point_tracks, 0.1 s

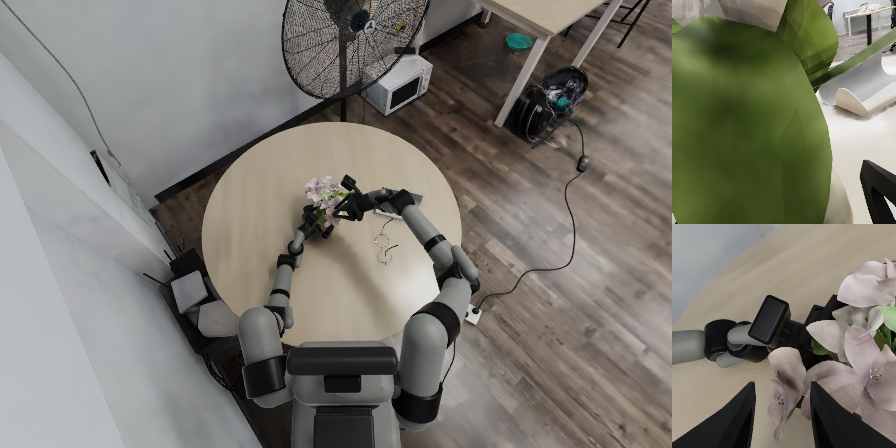R 3 -42 1190, -86 25 45, 22 -62 76, 33. L -27 -43 1328, 74 -61 28, 66 72 -19, 89. Camera 1201, -2 -49 -87
0: (368.5, 201.8, 1.135)
1: (335.1, 216.2, 1.170)
2: (338.4, 207.1, 1.209)
10: (304.7, 232.0, 1.294)
11: (338.5, 223.0, 1.318)
12: (319.5, 202.3, 1.338)

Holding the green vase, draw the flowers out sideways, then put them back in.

0: (369.1, 201.2, 1.134)
1: (335.4, 215.8, 1.167)
2: (338.9, 206.4, 1.209)
10: (304.2, 231.6, 1.293)
11: (338.2, 222.5, 1.316)
12: (319.0, 201.7, 1.337)
